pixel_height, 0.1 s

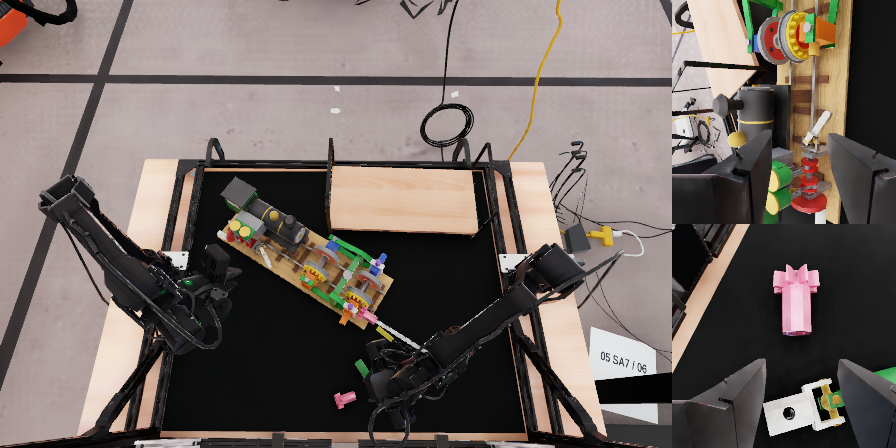R 67 997 36, -62 76 -20, -32 -1 95, 38. L -222 827 249, 58 69 44, -38 71 -60, 29. Camera 1043, -1 91 41, 100 1 0

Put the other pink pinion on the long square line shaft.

R364392042500500500501 L235279215500500500499
